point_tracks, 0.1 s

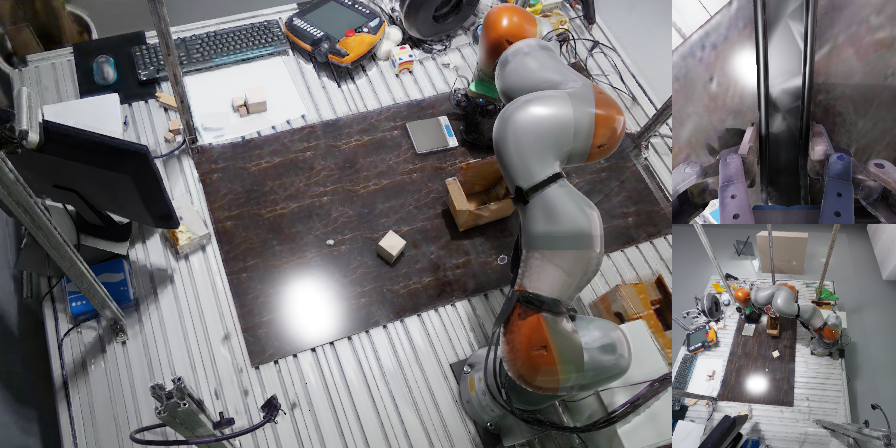R 387 -315 1682, -3 32 95, 95 30 -7, 39. Camera 1349, 7 -44 -89
0: (481.6, 92.2, 1.568)
1: (460.6, 111.4, 1.684)
2: (480.5, 117.3, 1.680)

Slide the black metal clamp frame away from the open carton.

0: (481.2, 90.6, 1.569)
1: (466.6, 111.6, 1.683)
2: (473.6, 113.7, 1.682)
